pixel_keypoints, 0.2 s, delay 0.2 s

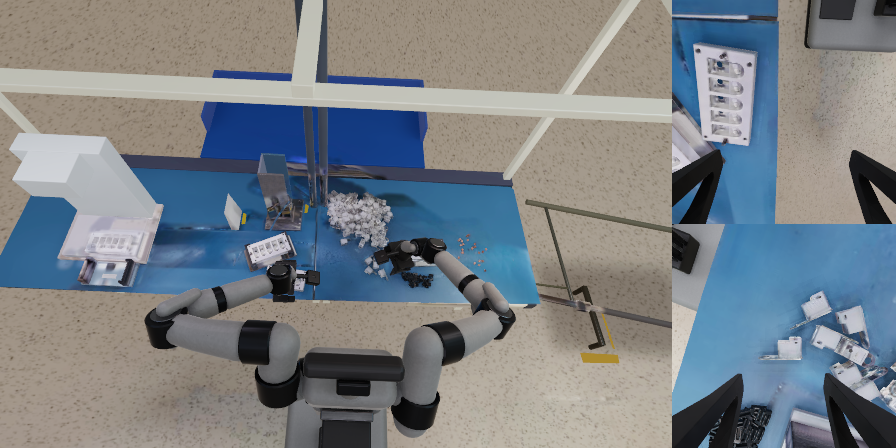R 194 153 1370, -36 55 75, -33 -83 45, 57. L -163 208 1238, -5 48 87, 0 88 -48, 89. Camera 1352, 2 -48 -88

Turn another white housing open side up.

R568542506556582503547551507 L448574500
